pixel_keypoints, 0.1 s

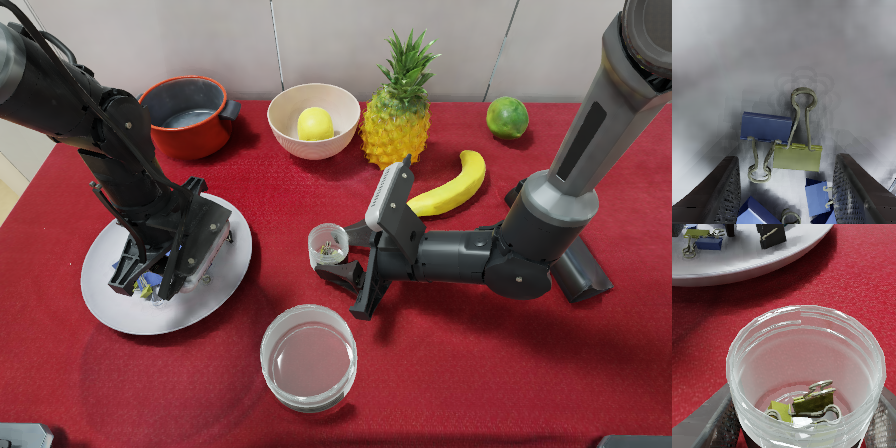R -4 39 507, -84 1 55, 35 -75 56, 51. L -198 53 500, 3 63 78, -29 75 -59, 39. Camera 458, -1 -59 -81

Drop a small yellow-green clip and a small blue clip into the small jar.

R583549500488575503505515497 L311468500338586503360536497
